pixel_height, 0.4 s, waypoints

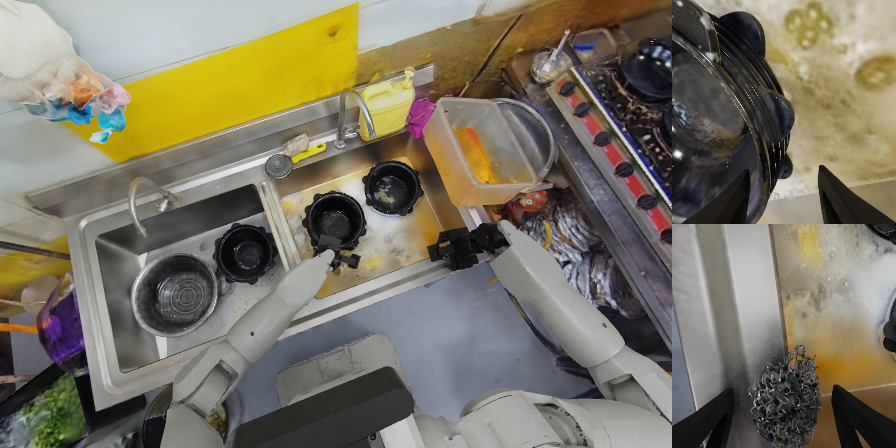R 307 1035 236, -31 95 0, -23 -7 97, 63. L -35 1175 282, -4 94 33, -29 30 -91, 44. Camera 1312, 0 95 30, 100 0 0

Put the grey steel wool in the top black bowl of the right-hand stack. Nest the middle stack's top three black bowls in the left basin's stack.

R443254269501500500489 L327248120501500499499
